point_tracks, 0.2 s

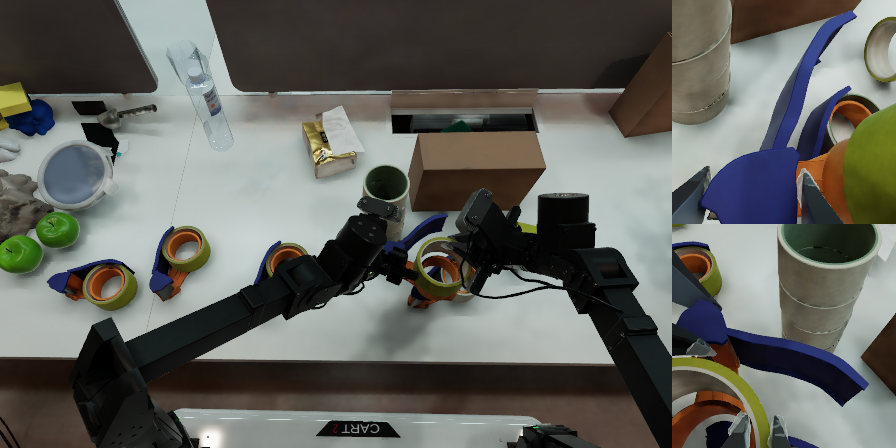R 198 31 724, -64 -9 76, 56 -73 39, 11. L 95 48 764, 54 -15 83, 82 30 -48, 40. Camera 852, -3 -48 -88
0: (523.3, 252.5, 0.632)
1: (449.7, 249.6, 0.718)
2: (458.1, 235.8, 0.730)
10: (355.7, 266.8, 0.665)
11: (404.9, 256.5, 0.749)
12: (375.1, 245.4, 0.778)

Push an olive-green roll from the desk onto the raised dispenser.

0: (522.7, 252.2, 0.632)
1: (451.6, 247.3, 0.721)
2: (457.0, 238.4, 0.729)
10: (355.7, 266.8, 0.665)
11: (394.7, 252.7, 0.759)
12: (384.7, 249.0, 0.769)
